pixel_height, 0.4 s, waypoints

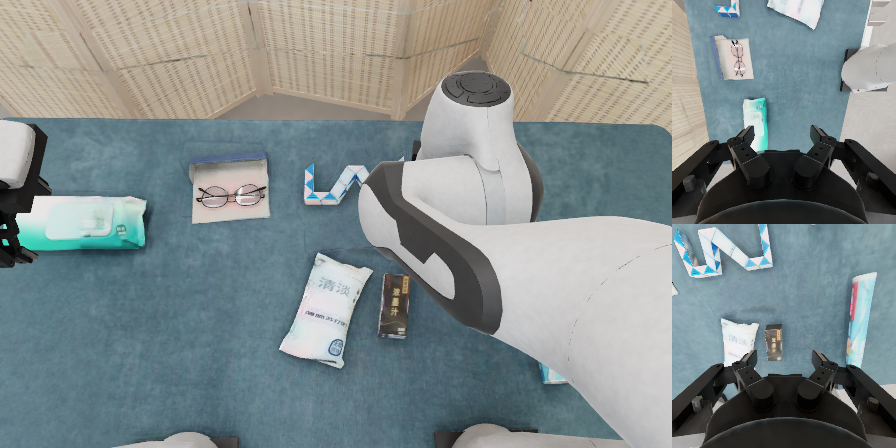R 143 723 268, 1 99 -16, 99 -3 -14, 85. L -388 580 247, 0 100 1, 3 1 -100, 85. Camera 903, 0 92 39, 100 0 0

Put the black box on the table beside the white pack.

R426246182498498503501 L035223323500500500500
